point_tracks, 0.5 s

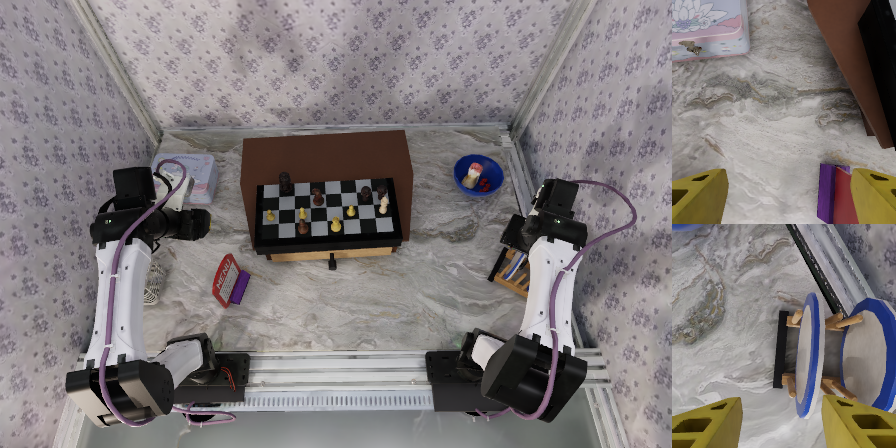R 416 37 882, 24 10 97, 88 41 -26, 38. L -323 -10 865, 9 -8 99, 99 12 -9, 60. Camera 974, -1 -50 -86
0: (536.3, 237.1, 0.766)
1: (509.9, 235.1, 0.889)
2: (536.0, 246.1, 0.874)
10: (158.6, 223.4, 0.746)
11: (205.7, 221.3, 0.862)
12: (170.9, 217.2, 0.869)

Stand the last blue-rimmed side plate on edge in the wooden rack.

0: (511.8, 239.3, 0.730)
1: (482.7, 239.2, 0.853)
2: (510.8, 248.7, 0.841)
10: (158.6, 223.3, 0.746)
11: (205.8, 221.4, 0.862)
12: (170.8, 217.2, 0.869)
